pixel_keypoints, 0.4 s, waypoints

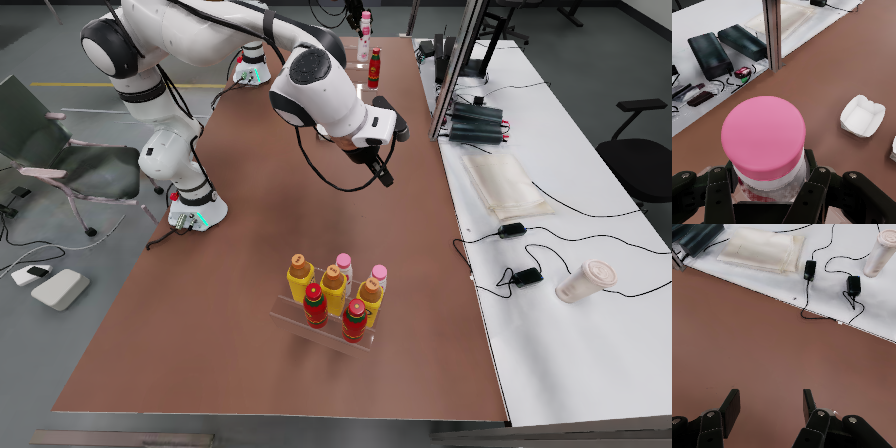R 118 -125 746, 48 33 81, 39 75 -54, 62. L 146 -929 1436, 43 86 26, -77 50 -39, 56. Camera 930, 0 -59 -80

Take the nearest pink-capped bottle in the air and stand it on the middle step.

R513412462531433466543471454 L523174494529215494538210489
